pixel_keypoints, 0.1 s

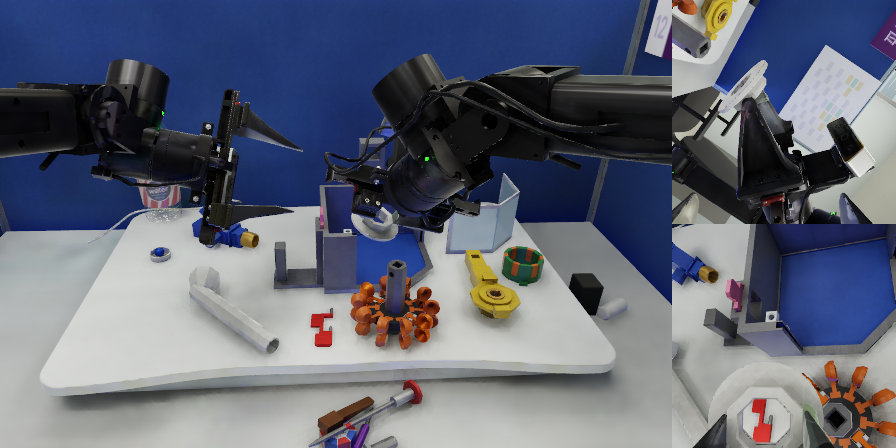R 53 -12 626, -29 26 92, 94 24 23, 36. L -55 -50 592, 96 16 24, 15 -99 9, 71. Camera 465, 0 -88 -48

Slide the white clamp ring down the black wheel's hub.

R587425517547495520564498503 L343403500458378500445490500
